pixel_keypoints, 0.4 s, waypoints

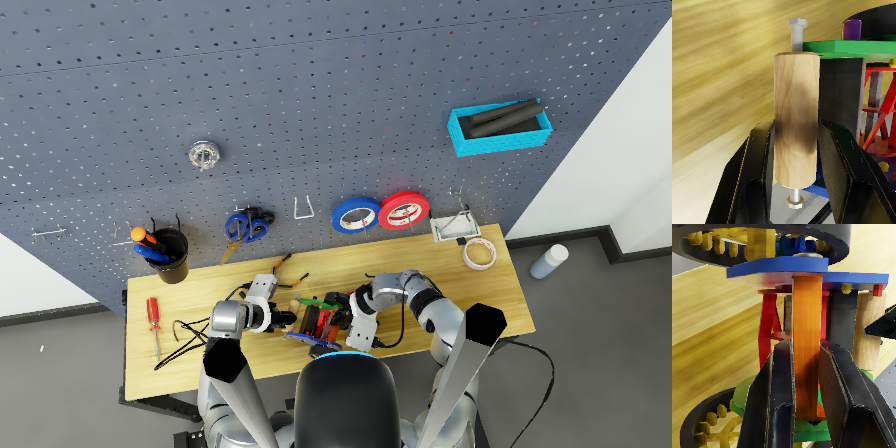R 0 215 1015, -58 54 61, -82 -41 -40, 13. L -105 206 1046, 56 18 81, 82 -4 -57, 23. Camera 1128, 1 -43 -90

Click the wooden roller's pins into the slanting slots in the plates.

R535613500504653498497648503 L413638503458642505448640498
